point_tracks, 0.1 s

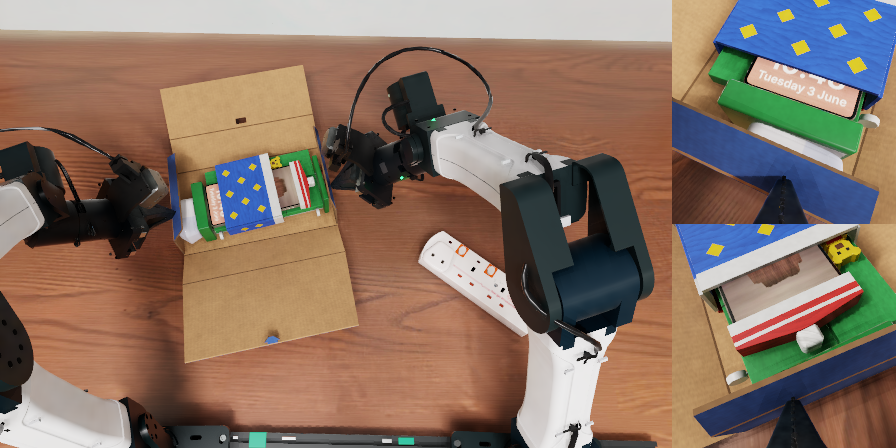R 5 -64 764, -72 22 65, 10 -91 41, 0. L -265 -14 737, 62 -8 78, 54 77 -34, 0. Camera 750, -1 -39 -92
0: (398.9, 162.2, 0.685)
1: (338.3, 190.1, 0.760)
2: (339.5, 179.3, 0.768)
10: (87.4, 221.1, 0.643)
11: (169.2, 219.9, 0.734)
12: (163.9, 210.2, 0.741)

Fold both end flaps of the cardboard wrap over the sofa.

0: (387.6, 157.0, 0.662)
1: (324.7, 186.0, 0.734)
2: (325.6, 174.7, 0.742)
10: (86.9, 207.7, 0.629)
11: (172.0, 205.6, 0.715)
12: (166.6, 195.5, 0.722)
